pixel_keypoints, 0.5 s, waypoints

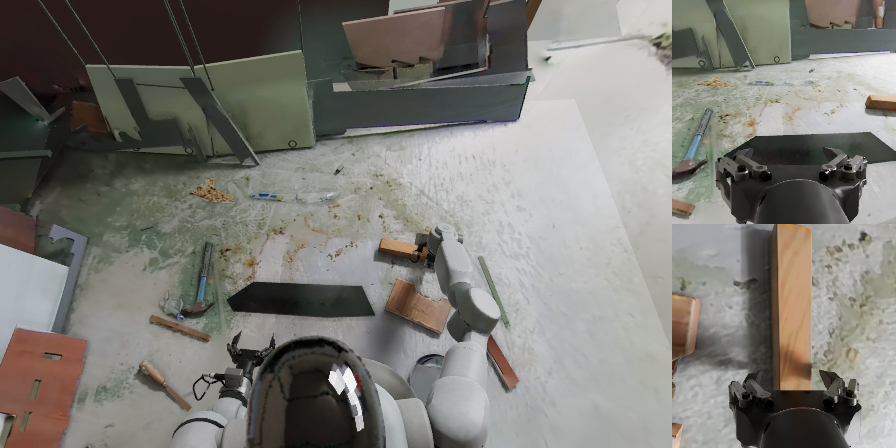R 353 115 1611, 6 22 97, 22 -96 20, 82. L -237 329 1276, 8 -47 88, 100 8 -5, 97. Camera 1541, -1 -42 -91

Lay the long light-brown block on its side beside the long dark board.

R597539503591555506593537499
